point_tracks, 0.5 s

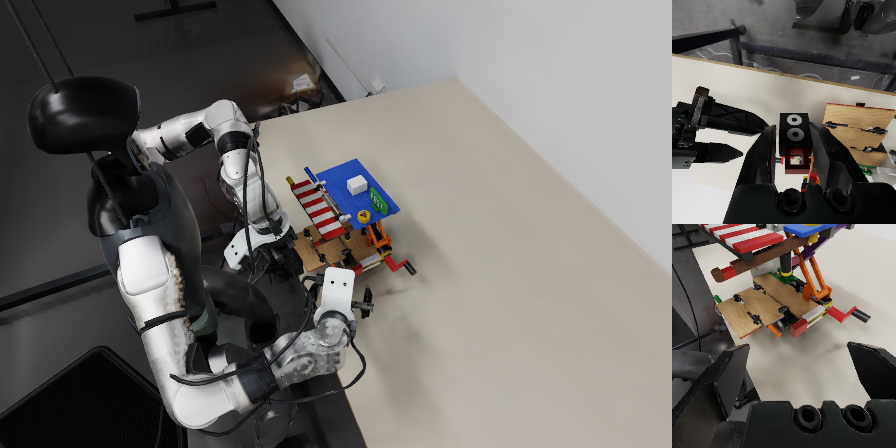R 12 119 763, 15 -41 90, 98 14 -10, 81. L -83 73 751, 28 66 70, -47 -54 70, 25. Camera 792, 0 -64 -77
0: (331.8, 329.0, 0.655)
1: (315.9, 283.4, 0.768)
2: (369.1, 291.8, 0.757)
10: (264.8, 220.2, 0.667)
11: (286.2, 256.4, 0.767)
12: (295.8, 271.4, 0.735)

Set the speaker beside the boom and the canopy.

0: (331.9, 328.9, 0.655)
1: (315.5, 283.4, 0.768)
2: (369.3, 291.7, 0.757)
10: (267.3, 226.9, 0.687)
11: (292.7, 256.1, 0.788)
12: (297.0, 263.3, 0.775)
